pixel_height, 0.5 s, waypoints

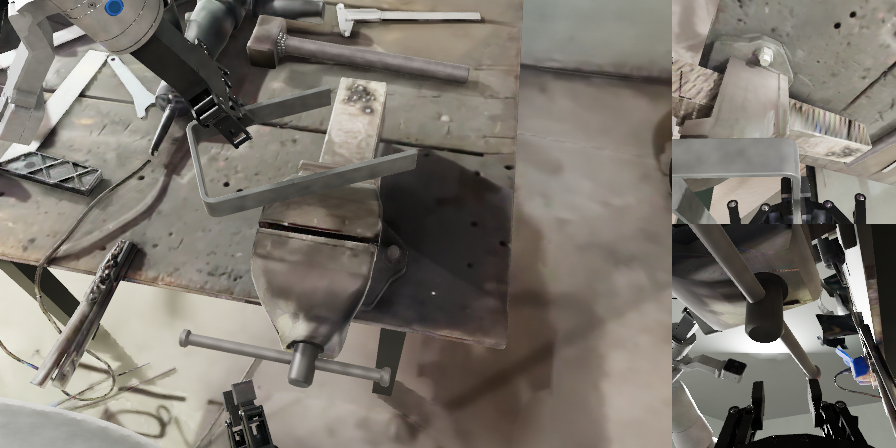R -96 543 138, -28 -20 94, -38 92 8, 34. L -98 415 374, 43 89 13, -33 2 94, 5. Camera 626, -1 85 52, 100 2 0

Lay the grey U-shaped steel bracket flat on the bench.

R240404083500499501501 L156099205502432501495
